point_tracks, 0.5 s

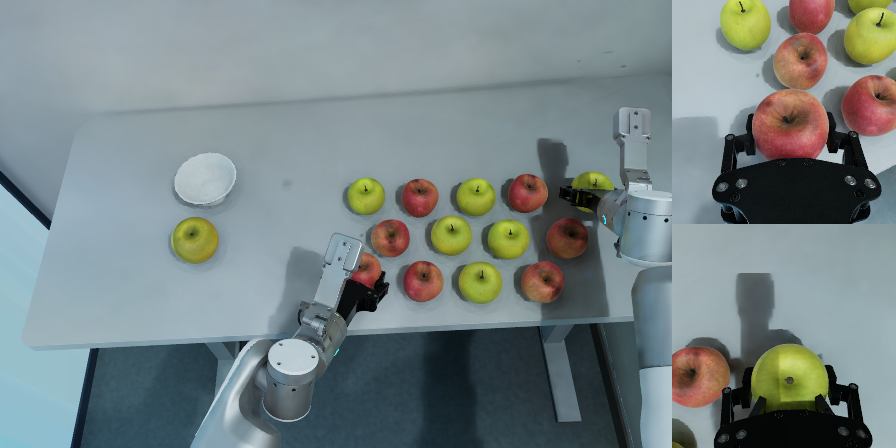R 413 -51 942, 15 -23 96, 99 7 -13, 63. L 38 78 899, 36 -43 83, 92 29 -26, 55. Camera 874, -8 -51 -85
0: (615.2, 207.3, 0.827)
1: (565.0, 191.0, 0.948)
2: (619.1, 194.2, 0.937)
10: (332.0, 318.2, 0.799)
11: (383.8, 282.2, 0.889)
12: (338.3, 267.1, 0.909)

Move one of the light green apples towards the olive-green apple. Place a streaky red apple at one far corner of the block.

0: (565.5, 204.1, 0.764)
1: (524.6, 187.7, 0.881)
2: (553.4, 186.3, 0.878)
10: (254.3, 276.6, 0.773)
11: (293.2, 234.2, 0.872)
12: (271.1, 230.7, 0.878)
